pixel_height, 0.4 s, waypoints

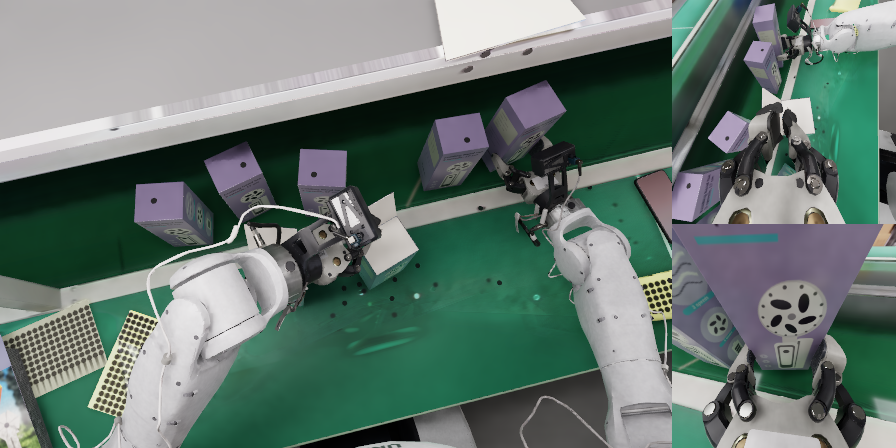R 345 847 369, -40 18 90, 91 0 41, 81. L 49 650 157, 75 47 47, 47 12 -87, 0. Camera 921, 0 97 25, 100 0 0

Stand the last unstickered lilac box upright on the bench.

R518153078501500500479 L374232268500501500500
